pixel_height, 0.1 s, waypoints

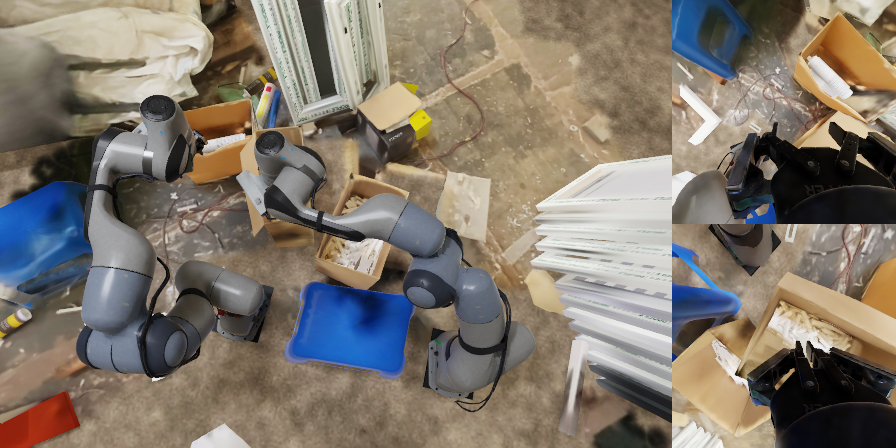R -167 1142 422, -5 100 -2, -57 -1 82, 14. L -428 1034 485, -18 98 9, 57 3 82, 87. Camera 1444, 0 96 28, 100 0 0

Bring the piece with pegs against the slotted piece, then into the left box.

R283197300500499500486 L190165410500500500501
